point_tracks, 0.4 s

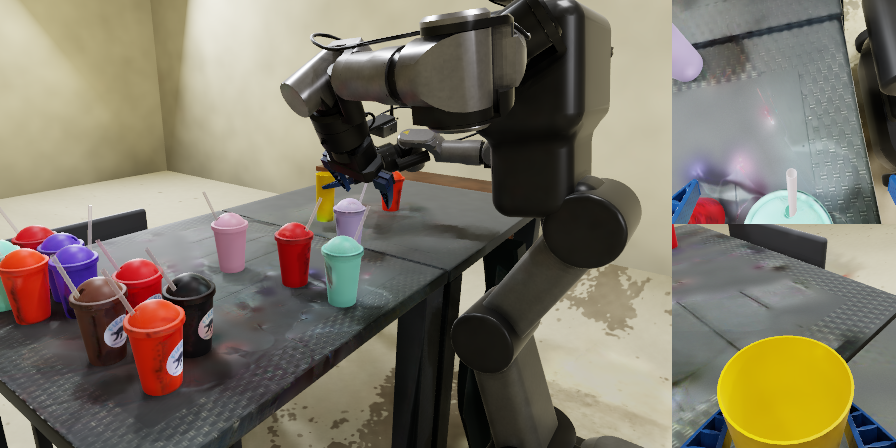R -31 -118 1442, -93 36 -2, -14 -31 94, 55. L 60 -57 958, 31 60 74, 73 36 -59, 101. Camera 459, 1 -95 -30
0: (362.9, 170.1, 1.444)
1: (326.9, 187.5, 1.407)
2: (324.1, 181.8, 1.477)
10: (349.1, 152.5, 0.869)
11: (390.6, 205.4, 0.922)
12: (344.0, 185.8, 0.994)

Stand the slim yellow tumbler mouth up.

0: (363.0, 174.9, 1.448)
1: (326.2, 190.5, 1.430)
2: (324.9, 187.8, 1.462)
10: (349.7, 164.0, 0.883)
11: (376.9, 209.8, 0.956)
12: (357.2, 201.2, 0.987)
